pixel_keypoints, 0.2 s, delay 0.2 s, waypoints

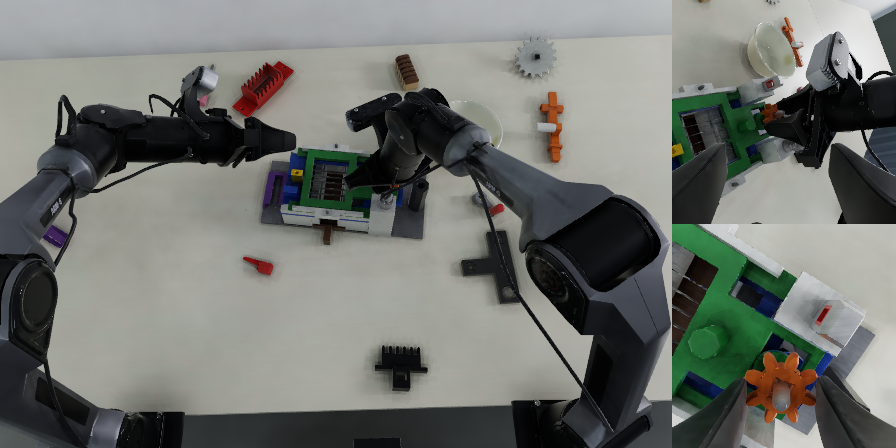R 86 -73 823, -5 23 97, 91 -38 14, 40. L -84 -113 718, 85 -5 52, 52 7 -85, 60. Camera 830, -2 -40 -92

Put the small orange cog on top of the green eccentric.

R567390500535443499572420500 L354374500452376503428381498
